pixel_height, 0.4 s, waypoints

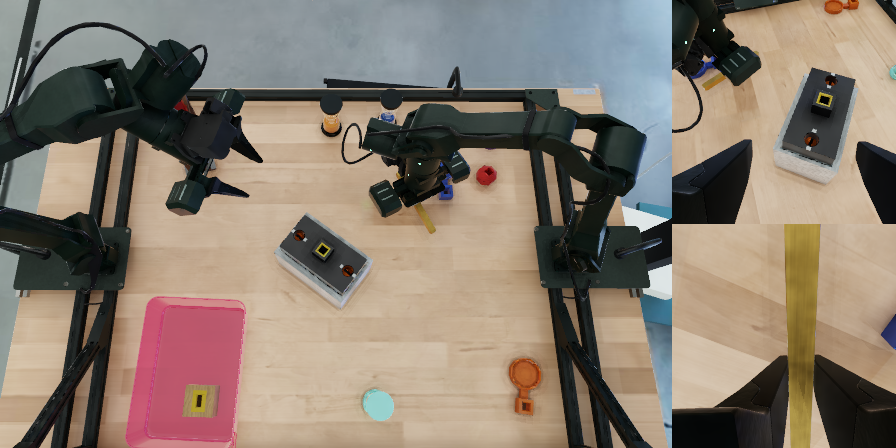R 155 884 335, 5 99 -11, 89 1 45, 12. L -135 650 287, 70 68 -20, -29 2 -96, 55. Camera 932, -1 95 31, 100 1 0

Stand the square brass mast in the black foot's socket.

R416201047500500500488 L253201300499510503501
